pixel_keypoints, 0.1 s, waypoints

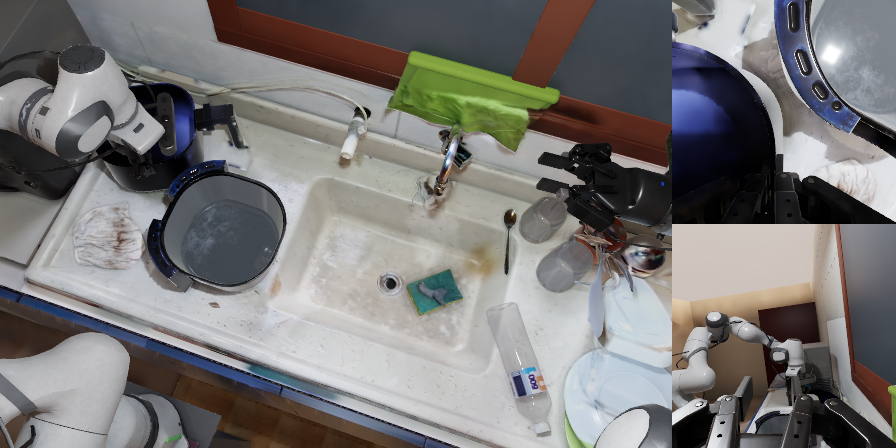R 298 -73 794, -97 -25 -5, 20 -85 48, 40. L -395 -118 1196, 0 40 91, 15 90 -40, 5. Camera 1193, 0 -37 -93

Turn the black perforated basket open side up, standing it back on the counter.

R790455501710448502711399499 L301376515319424516320413513
